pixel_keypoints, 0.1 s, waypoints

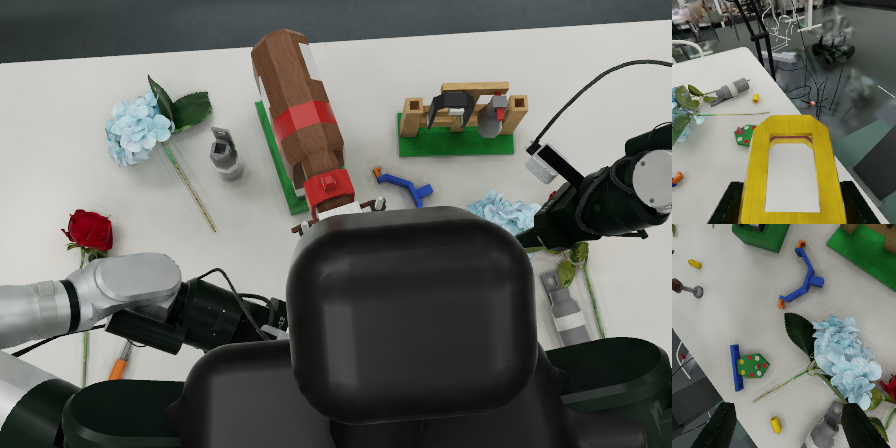R 295 2 992, -49 22 85, 65 -55 52, 76. L -50 184 980, 86 39 34, -36 92 -14, 62. Camera 1192, 0 -22 -98

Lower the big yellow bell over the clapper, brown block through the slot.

R768472500683530499718475501 L367657485444706492451664486
